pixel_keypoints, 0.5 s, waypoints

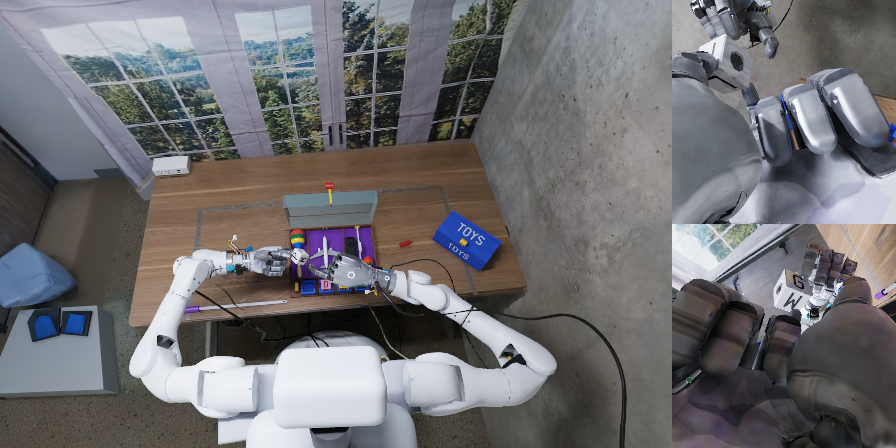R -48 132 1166, -64 -24 73, 62 40 67, 47, tips -49 -139 243, -46 -196 243, -15 -141 140, 8 -146 132, 23 -149 128. L -131 103 1182, 78 18 -60, 58 17 80, 33, tips -63 140 232, -63 182 232, -27 144 136, -6 144 133, 13 147 129. Camera 1353, 0 -51 -86

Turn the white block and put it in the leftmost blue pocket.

R509578482471554463486558478t500499500i500500500 L432537500461550489456549511t500500500i500500500r500500500l500500500
